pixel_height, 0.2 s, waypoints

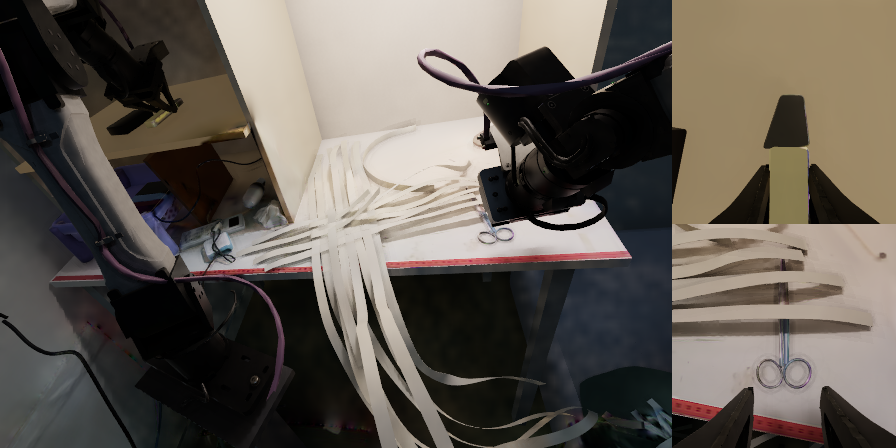R 166 339 386, -2 78 63, 100 -1 4, 37. L -388 184 670, 8 86 50, 99 0 -16, 19. Camera 422, -15 63 76, 97 23 0

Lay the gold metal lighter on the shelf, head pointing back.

R506204084500500500499 L169107235499498500481
